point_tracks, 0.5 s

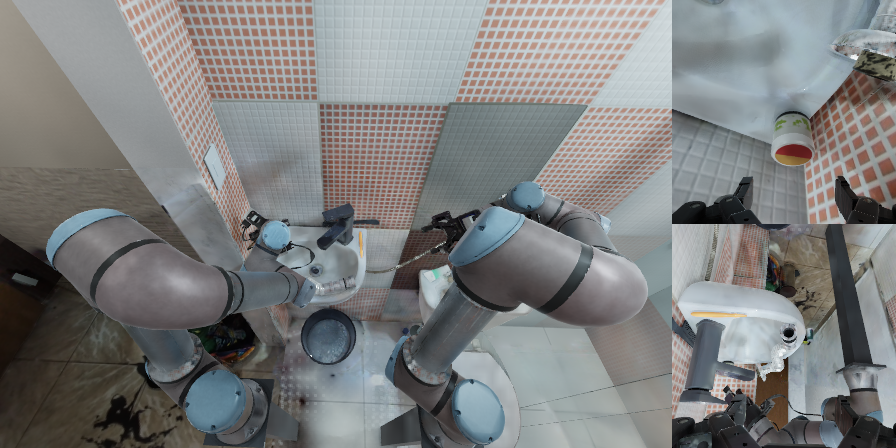R 295 55 900, -88 39 27, 14 76 -63, 80. L -260 15 1054, -32 -6 95, -89 37 -28, 75. Camera 940, 0 -63 -78
0: (464.2, 226.8, 0.868)
1: (421.7, 229.0, 0.932)
2: (432.4, 253.8, 0.869)
10: (270.7, 230.5, 0.941)
11: (255.5, 232.7, 1.041)
12: (279.3, 223.2, 1.067)

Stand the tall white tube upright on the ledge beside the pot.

0: (474.5, 233.9, 0.872)
1: (432.4, 231.9, 0.947)
2: (439.0, 256.7, 0.884)
10: (266.4, 235.6, 0.899)
11: (252.8, 236.1, 1.003)
12: (278.3, 227.9, 1.025)
